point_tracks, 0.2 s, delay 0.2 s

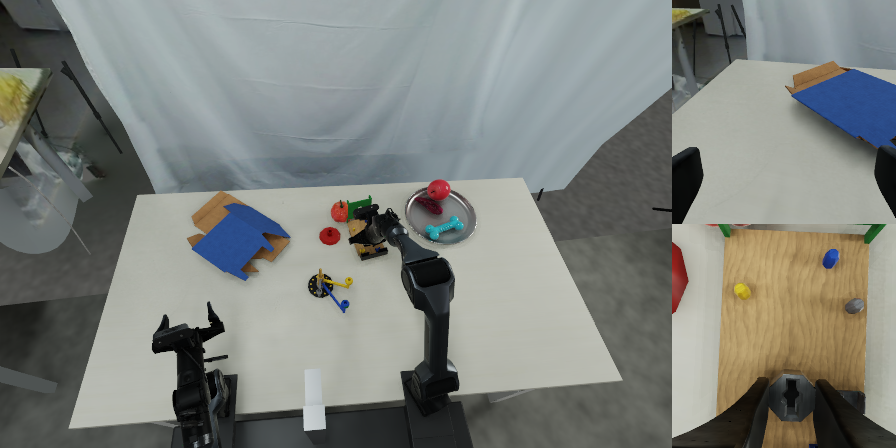R 112 52 1186, -12 25 96, 96 -23 18, 25. L -377 229 898, -33 -62 71, 94 -25 22, 100. Camera 1054, 3 -56 -83
0: (377.6, 231.2, 1.070)
1: (363.0, 241.0, 1.182)
2: (375.6, 237.8, 1.190)
10: (190.1, 355.5, 0.813)
11: (212.2, 306.8, 0.912)
12: (163.5, 321.2, 0.885)

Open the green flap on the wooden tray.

0: (377.1, 231.3, 1.073)
1: (364.1, 240.4, 1.185)
2: (373.5, 237.9, 1.191)
10: (190.0, 355.5, 0.813)
11: (212.2, 306.7, 0.912)
12: (163.5, 321.2, 0.885)
